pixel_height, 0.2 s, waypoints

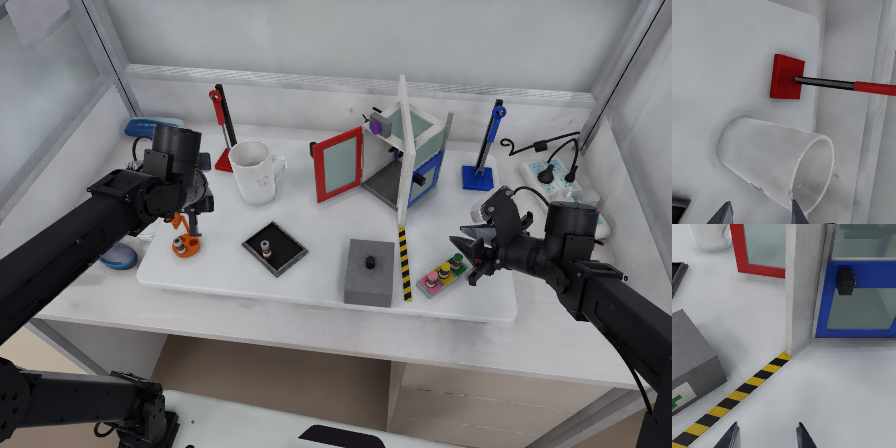R 204 599 447, -63 43 65, 72 0 69, 28. L -246 541 536, -6 64 76, 0 -77 64, 27. Camera 710, -2 78 62, 100 2 0

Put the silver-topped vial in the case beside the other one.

R462236111 L200191164500508522501
